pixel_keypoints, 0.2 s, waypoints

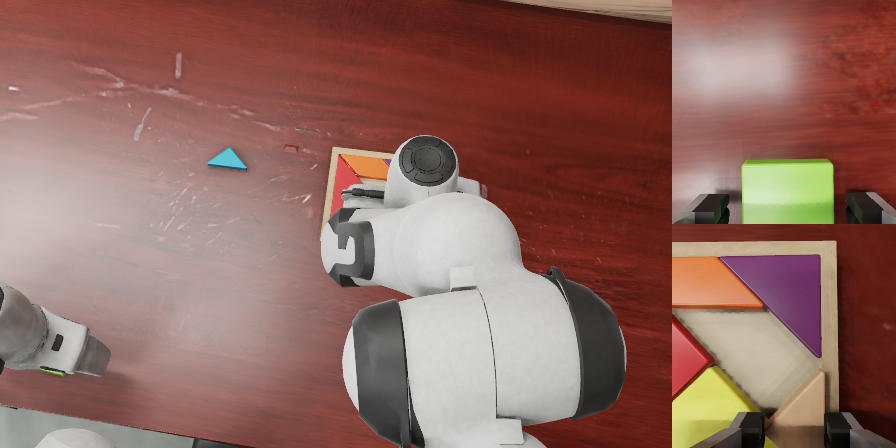R 112 -5 1272, 1 25 97, 99 11 -3, 32. L -415 188 1215, 0 34 94, 97 23 -8, 64. Camera 1226, 0 -33 -94

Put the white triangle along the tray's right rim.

R580462500552492500594499500 L188666500237700501197684499
